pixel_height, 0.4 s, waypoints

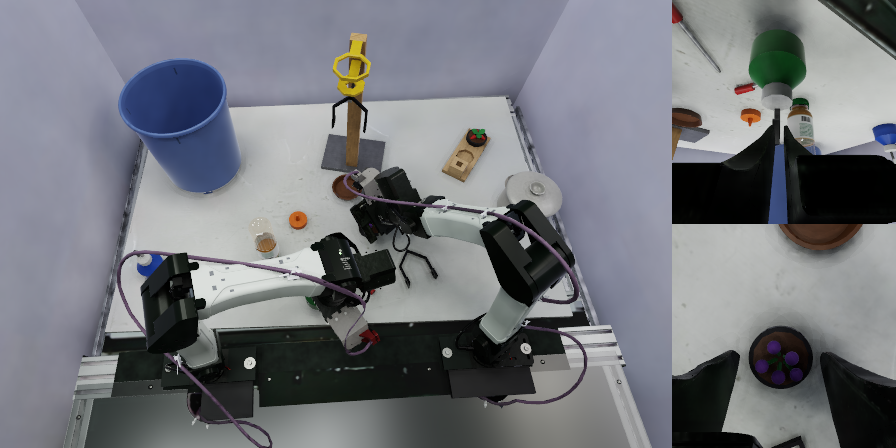R 92 920 495, -43 77 47, 74 0 67, 75. L -39 819 290, -10 98 15, -83 0 -56, 6. Camera 957, 0 88 47, 100 0 0

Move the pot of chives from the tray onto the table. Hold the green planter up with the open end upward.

R378222057499501500503 L319285137499499499494
